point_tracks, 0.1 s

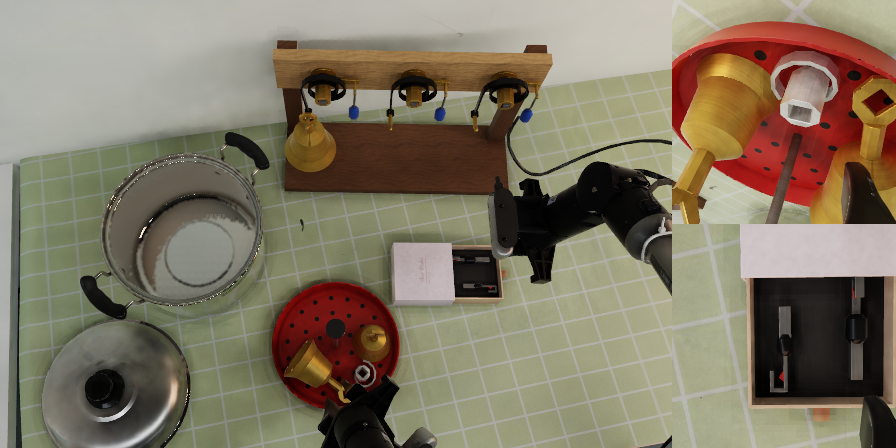R 244 30 950, -34 32 88, -1 -94 34, 14. L 8 238 900, -23 -22 95, -67 75 1, 26. Camera 987, 0 -34 -94
0: (558.0, 217.4, 0.844)
1: (506.2, 255.9, 0.945)
2: (504.0, 233.7, 0.956)
10: (365.7, 445.2, 0.786)
11: (331.0, 410.4, 0.900)
12: (353.4, 385.4, 0.900)

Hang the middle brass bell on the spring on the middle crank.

0: (558.1, 220.2, 0.845)
1: (506.4, 258.7, 0.945)
2: (504.2, 236.9, 0.957)
10: (372.9, 423.0, 0.784)
11: (332.5, 406.1, 0.896)
12: (353.0, 378.8, 0.902)
